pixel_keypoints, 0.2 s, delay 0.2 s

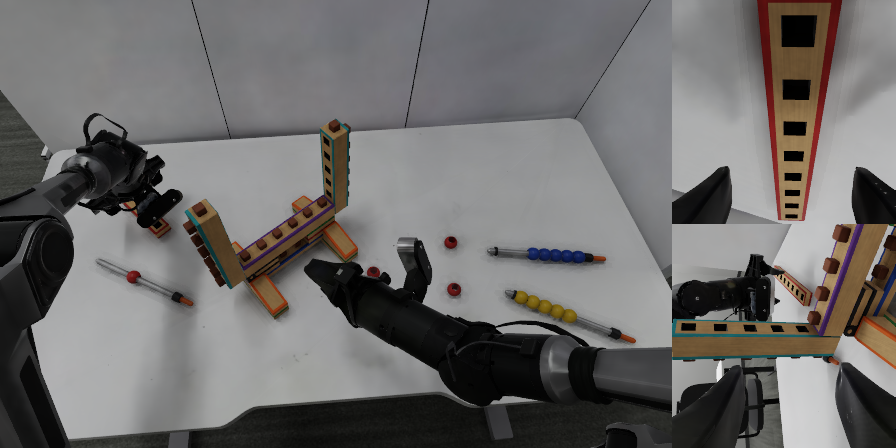R -15 71 566, -73 -33 60, 36 56 75, 46. L -388 -57 810, -35 18 92, -67 63 -38, 61. Camera 704, -1 -54 -84

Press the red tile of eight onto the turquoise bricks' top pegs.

R562643500 L292431506278477504315439505
